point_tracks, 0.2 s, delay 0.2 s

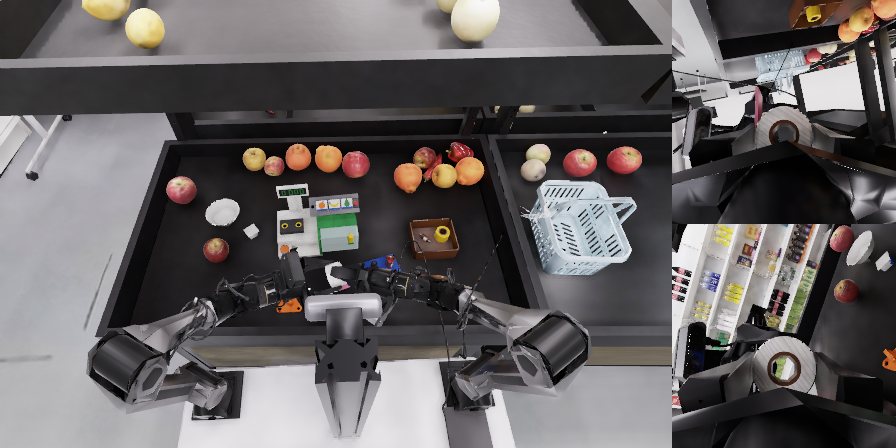R 9 111 858, -94 -14 31, 28 24 93, 54. L -9 117 859, 93 -18 32, -29 -90 33, 54. Camera 1084, -2 -54 -84
0: (392.9, 283.6, 0.820)
1: (335.6, 271.6, 0.823)
2: (344.3, 275.4, 0.892)
10: (279.9, 288.9, 0.820)
11: (327.4, 261.0, 0.871)
12: (336.9, 291.9, 0.847)

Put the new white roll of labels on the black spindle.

0: (392.9, 283.5, 0.820)
1: (338.1, 272.7, 0.842)
2: (342.1, 274.4, 0.873)
10: (279.9, 288.8, 0.820)
11: (329.6, 268.2, 0.865)
12: (334.5, 284.2, 0.852)
